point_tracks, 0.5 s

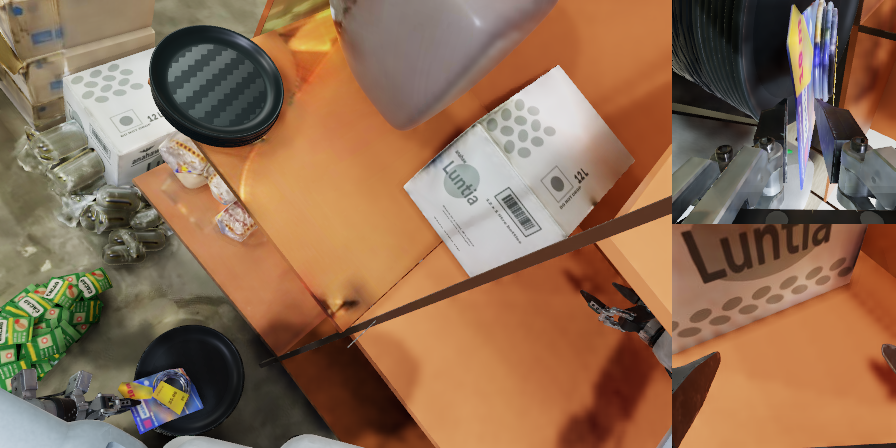R 555 133 1042, -42 -54 73, 90 -10 43, 101. L -441 395 1072, 52 19 84, 77 -53 -36, 17. Camera 1525, 40 -36 -84
0: (646.9, 325.6, 0.954)
1: (577.6, 291.4, 1.016)
2: (615.7, 282.3, 1.068)
10: (82.1, 411.9, 0.971)
11: (139.5, 401.3, 1.065)
12: (128.9, 408.0, 1.078)

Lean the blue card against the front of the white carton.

10: (82.1, 403.2, 0.942)
11: (139.4, 391.9, 1.038)
12: (133.6, 394.6, 1.047)
